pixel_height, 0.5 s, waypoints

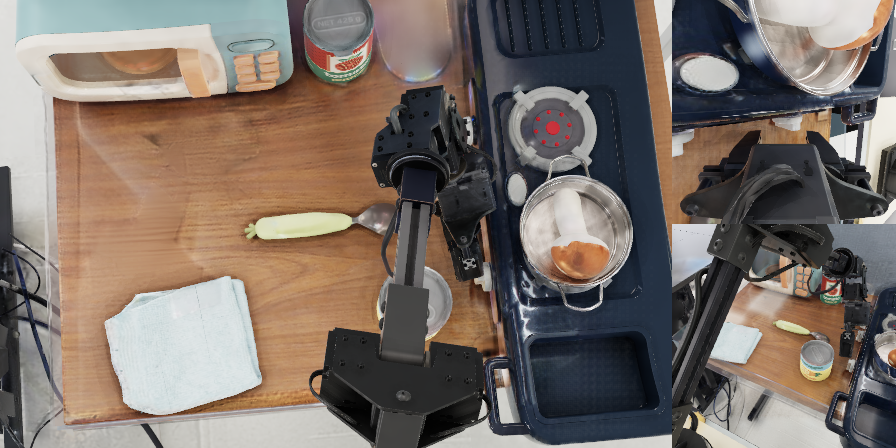R 117 951 171, 28 74 -61, 10 -65 -75, 37. Camera 992, 0 98 20, 100 0 0

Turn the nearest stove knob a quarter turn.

R477270028501500497501
